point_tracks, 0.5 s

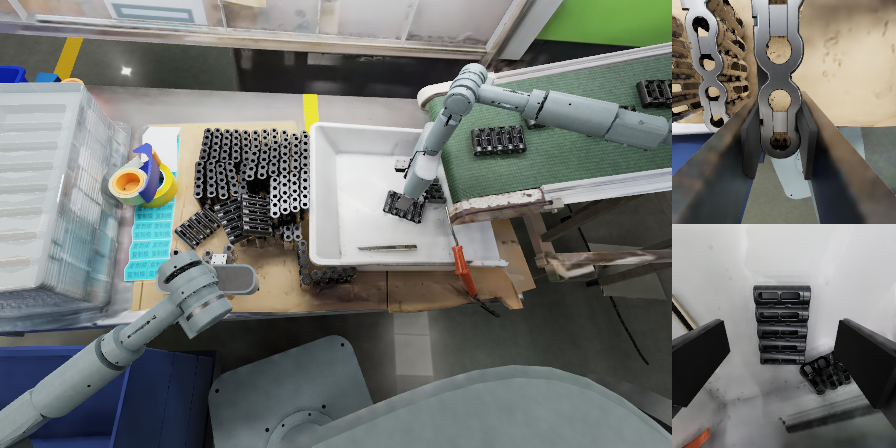R 185 -88 844, -11 42 90, 30 -85 43, 87. L -239 140 700, -13 28 95, 99 2 13, 22. Base. Head -21 67. Camera 792, 13 -41 -90
0: (422.1, 164.0, 0.736)
1: (401.7, 207.5, 0.821)
2: (410.3, 174.8, 0.867)
10: (214.1, 282.0, 0.586)
11: (236.9, 287.6, 0.703)
12: (216.8, 287.8, 0.697)
base: (0.000, 0.000, 0.000)
head: (-0.358, 1.169)

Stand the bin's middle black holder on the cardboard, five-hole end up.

0: (411.0, 174.8, 0.783)
1: (392.4, 214.8, 0.868)
2: (401.1, 183.3, 0.914)
10: (216.0, 284.5, 0.604)
11: (234.5, 289.6, 0.720)
12: (221.6, 289.7, 0.716)
